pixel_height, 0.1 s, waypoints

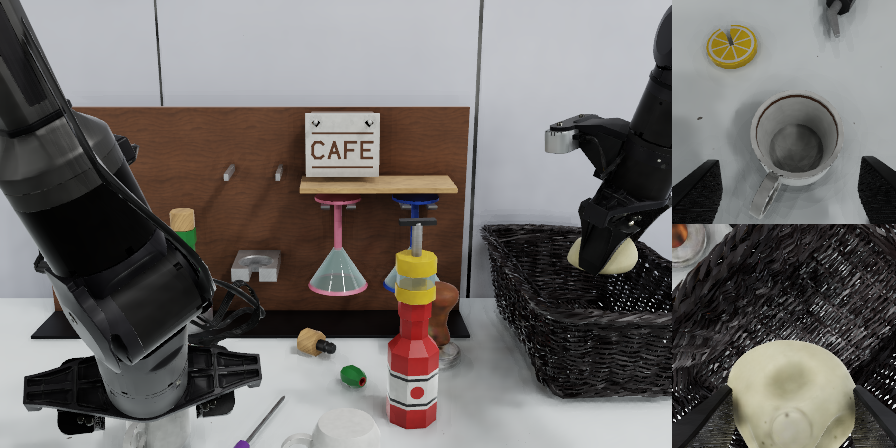R 278 224 672, -16 94 28, 71 -9 70, 61. L -151 300 498, -19 71 68, 97 2 25, 73. Camera 355, 0 28 96, 100 0 0

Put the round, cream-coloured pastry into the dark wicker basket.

R586311058487496502497 L153403057502499498499
